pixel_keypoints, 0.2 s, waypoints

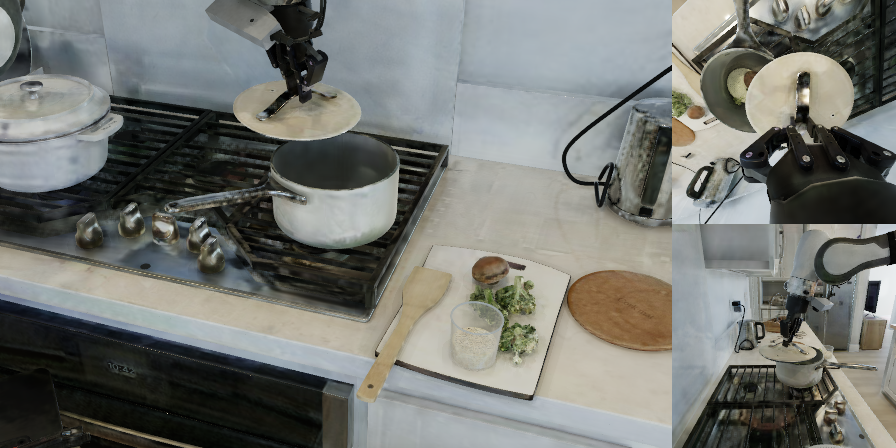R -58 -209 1262, 9 73 67, -66 -47 60, 22. Camera 724, 0 -85 -53

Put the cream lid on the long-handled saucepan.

R467211475480316485472309475
